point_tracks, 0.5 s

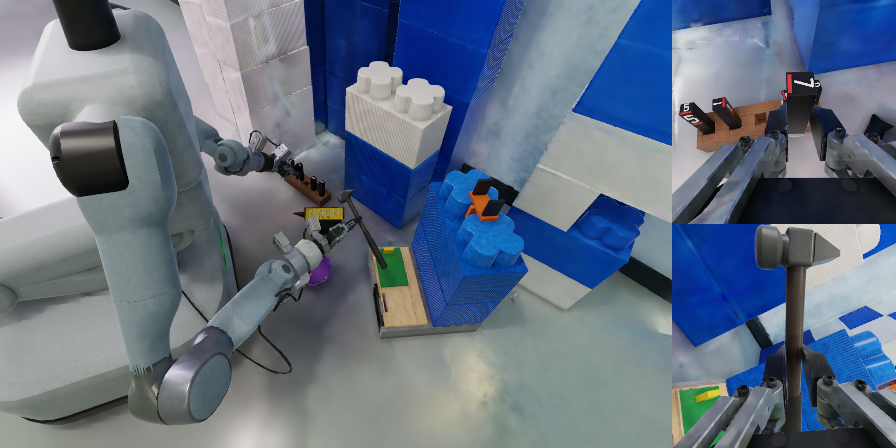R 64 -12 959, 75 -51 41, 25 -36 -90, 14. L -133 -194 1235, 64 5 77, 57 64 -52, 18. Camera 1022, 0 -62 -79
0: (326.2, 242.1, 0.909)
1: (356.3, 222.1, 0.975)
2: (360.0, 217.7, 0.944)
10: (275.0, 165.7, 1.143)
11: (302.8, 174.6, 1.225)
12: (297.6, 168.9, 1.245)

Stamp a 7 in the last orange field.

0: (327.0, 248.3, 0.900)
1: (361.5, 231.1, 0.954)
2: (364.4, 230.0, 0.936)
10: (278.4, 169.3, 1.206)
11: (301.2, 174.0, 1.302)
12: (297.8, 171.6, 1.311)
